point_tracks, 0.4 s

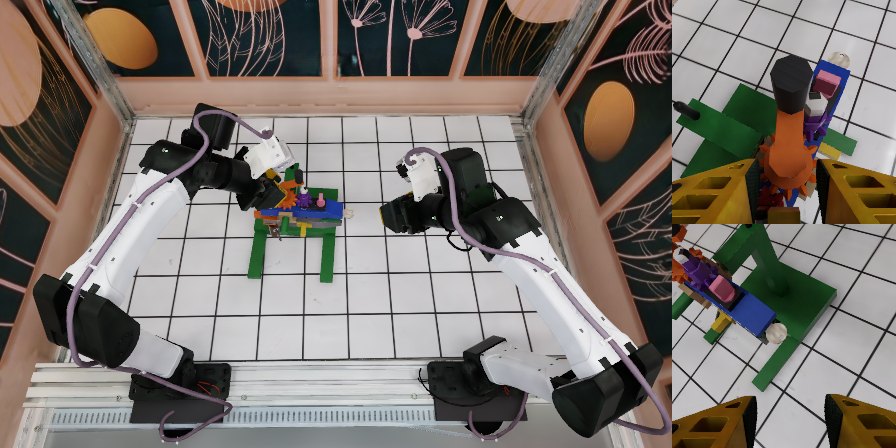R 108 -32 822, -57 -9 81, 78 -38 51, 36. L -111 -71 843, 62 11 78, 41 80 -44, 29. Camera 967, 1 -49 -87
0: (443.1, 211.6, 0.724)
1: (382.7, 212.5, 0.807)
2: (404.1, 201.8, 0.836)
10: (227.6, 174.6, 0.750)
11: (283.0, 196.7, 0.832)
12: (273.8, 177.2, 0.854)

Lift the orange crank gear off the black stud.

0: (443.1, 211.6, 0.724)
1: (382.5, 212.6, 0.807)
2: (404.3, 201.7, 0.836)
10: (233.9, 175.6, 0.763)
11: (288.2, 197.6, 0.844)
12: (279.8, 178.4, 0.865)
